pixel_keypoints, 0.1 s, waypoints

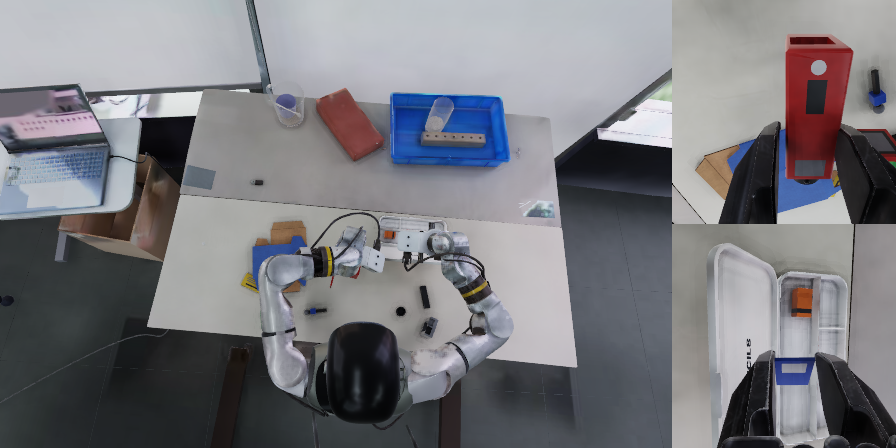R 203 48 1000, -33 0 94, 6 -100 3, 21. L 19 109 968, -10 41 91, -23 88 -42, 26. Camera 1084, 1 -32 -95

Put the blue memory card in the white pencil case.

R599512534576526531577509534 L514540499506570505508558494
